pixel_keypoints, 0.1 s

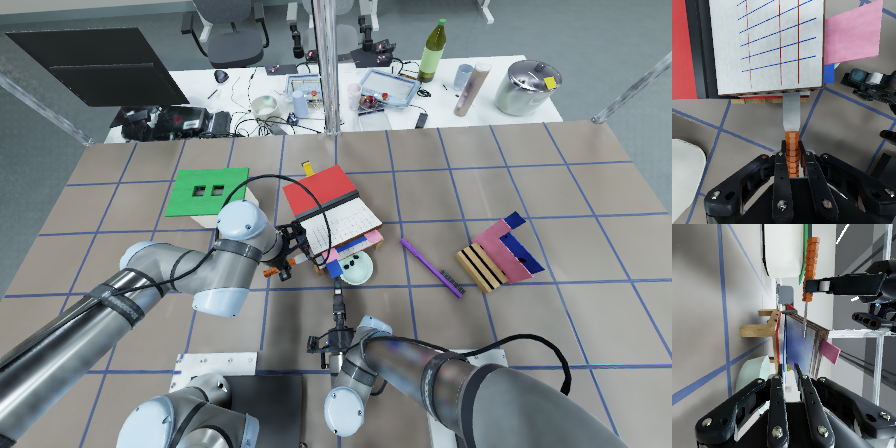R 5 188 694, -7 -88 46, -6 -46 -89, 21. L -148 120 684, 6 41 91, 43 81 -40, 21. Camera 810, -5 -42 -91

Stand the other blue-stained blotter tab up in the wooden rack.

R502657521501595518500591506 L437537487451561496448552484
